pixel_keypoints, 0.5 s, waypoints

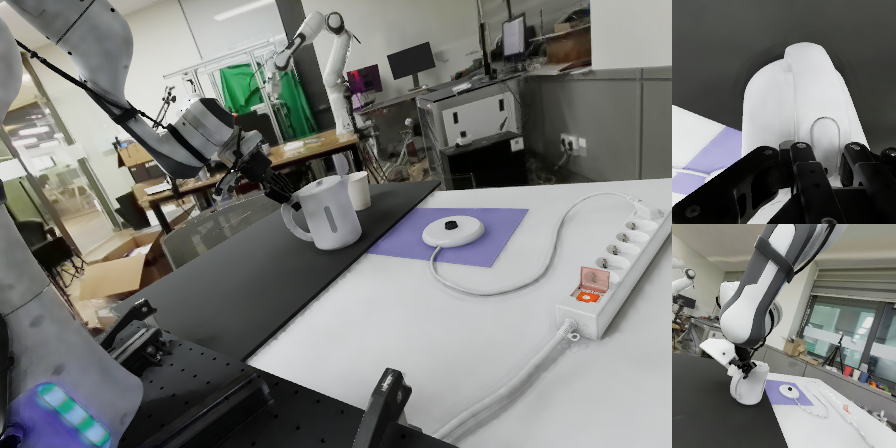R -100 -51 908, 70 65 28, 2 -42 91, 19. Camera 382, -28 -89 -35

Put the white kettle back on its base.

R425418495460470504461466486
